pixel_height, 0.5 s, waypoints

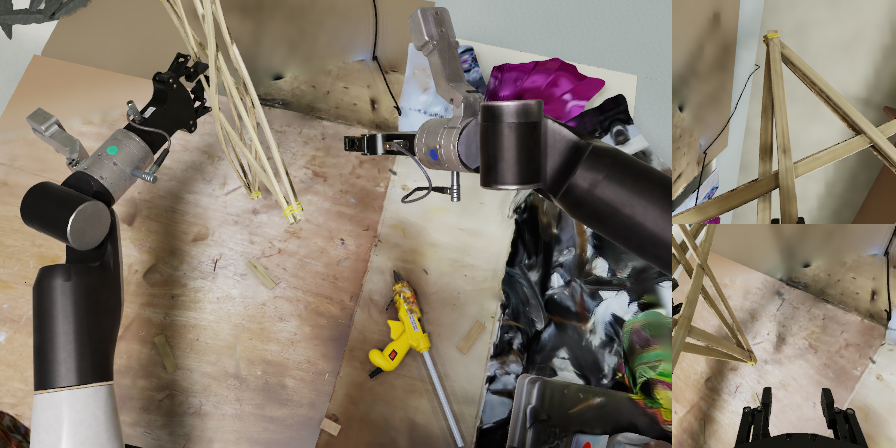R 45 744 402, -48 76 43, 88 39 28, 47. L -178 725 488, 48 19 85, -16 -94 30, 15. Camera 987, 0 93 36, 100 0 0

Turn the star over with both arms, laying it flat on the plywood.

R298043325477510565499 L201077262500500500485
